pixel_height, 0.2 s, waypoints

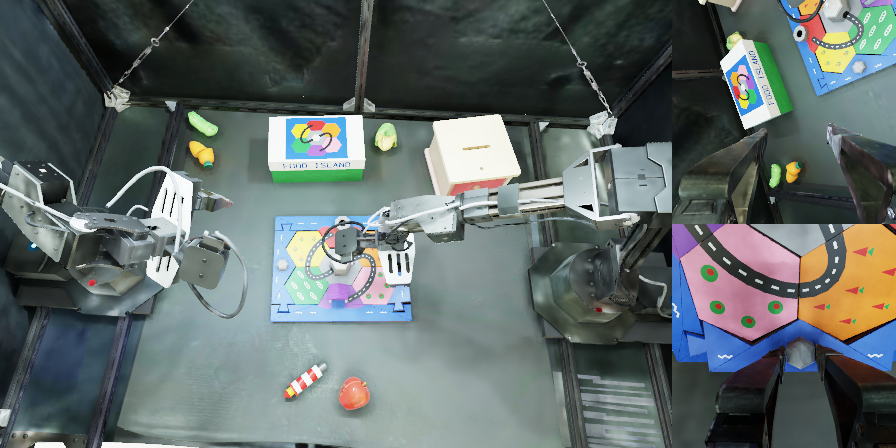R 134 859 303, 7 100 1, -2 0 100, 22. L -165 610 280, 50 74 44, -30 63 -72, 47. Camera 890, 1 91 41, 100 -1 0

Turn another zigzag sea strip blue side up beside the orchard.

R396261034499501507478 L222220280500500500501
